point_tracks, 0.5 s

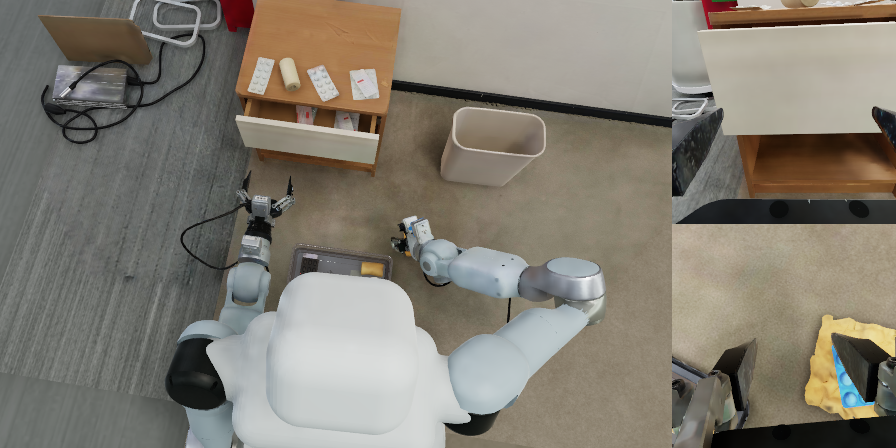R 203 35 1527, -20 -17 96, 93 -34 14, 57. L -168 -131 1263, 12 -92 38, 99 13 0, 101. Camera 1549, 1 -30 -95
0: (414.8, 243.5, 1.411)
1: (389.7, 239.6, 1.521)
2: (412.1, 231.2, 1.532)
10: (262.6, 215.3, 1.217)
11: (294.2, 176.1, 1.262)
12: (247.6, 170.0, 1.263)

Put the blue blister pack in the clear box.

0: (441.2, 252.2, 1.423)
1: (415.1, 251.2, 1.534)
2: (436.3, 241.2, 1.545)
